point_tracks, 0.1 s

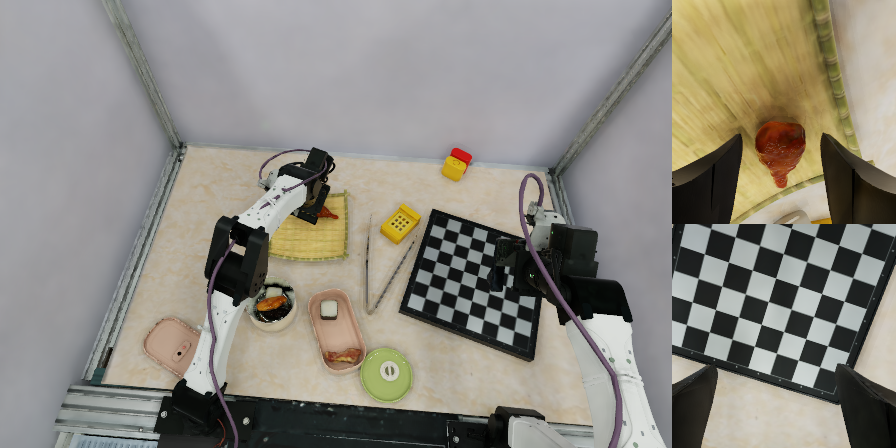R 364 107 814, 2 -14 99, 100 7 -1, 86. L -55 -45 1101, -12 12 99, 38 -91 15, 58. Camera 943, 2 -53 -85
0: (543.4, 295.1, 0.695)
1: (488.2, 274.8, 0.815)
2: (540.4, 278.3, 0.814)
10: (319.1, 200.0, 0.983)
11: (321.4, 194.9, 1.107)
12: (310.4, 220.5, 1.095)

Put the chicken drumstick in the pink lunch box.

10: (319.8, 201.9, 0.984)
11: (322.4, 197.4, 1.109)
12: (311.4, 223.0, 1.096)
